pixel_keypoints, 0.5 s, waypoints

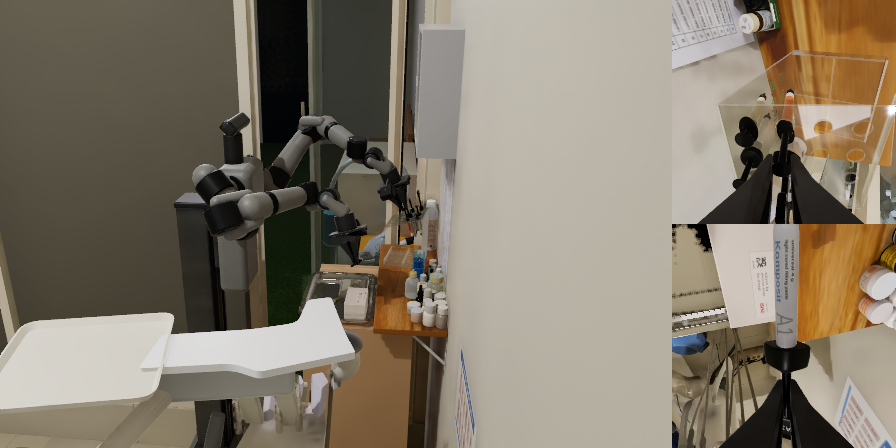R 55 103 1646, 25 96 8, 95 -23 -21, 4. L 219 -55 1914, 41 87 29, -87 27 42, 11. Camera 810, 0 -94 -34

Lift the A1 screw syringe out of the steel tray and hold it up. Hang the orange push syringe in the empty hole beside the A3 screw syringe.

R509493500516557500523554501 L553427501561479503574473500
